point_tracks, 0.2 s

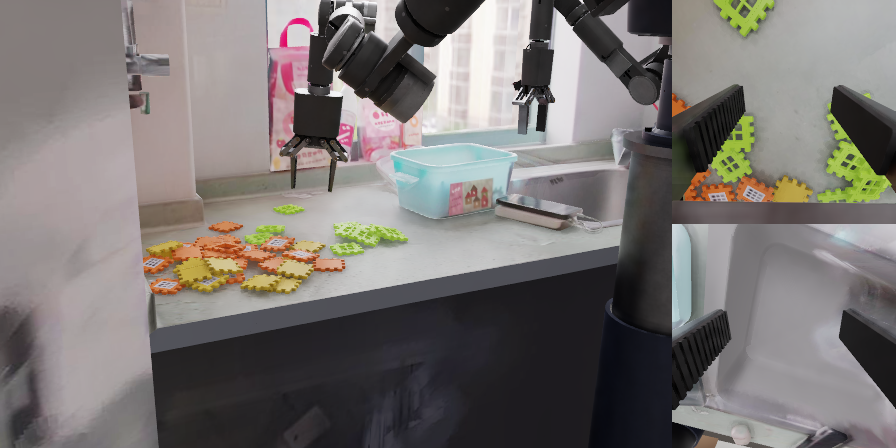R 460 -215 1657, -2 97 25, 70 -17 69, 75. L -48 -75 1401, -9 90 43, 100 9 0, 66. Camera 409, 0 -96 -29
0: (536.0, 80.9, 1.626)
1: (521.0, 134.5, 1.624)
2: (541.5, 131.3, 1.690)
10: (316.3, 128.8, 1.350)
11: (333.3, 188.6, 1.401)
12: (290.4, 184.6, 1.401)

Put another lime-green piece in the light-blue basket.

0: (536.0, 81.0, 1.626)
1: (521.0, 134.5, 1.624)
2: (541.5, 131.3, 1.690)
10: (276.9, 153.2, 1.317)
11: (295.1, 215.0, 1.363)
12: (249.6, 210.8, 1.359)
